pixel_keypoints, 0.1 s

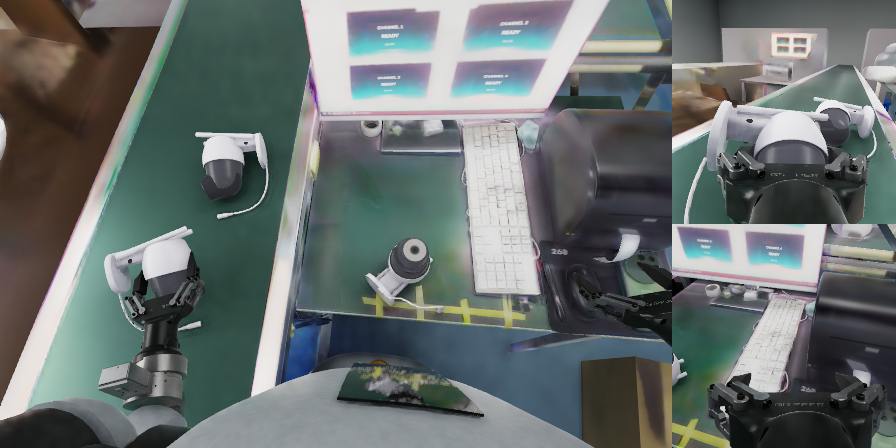R 441 71 571, -5 -48 88, 98 -18 -4, 102. L -307 66 640, -20 -79 58, 97 -26 -3, 86. Camera 772, -10 -41 -91

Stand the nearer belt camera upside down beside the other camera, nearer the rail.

L323646489360549487323545470
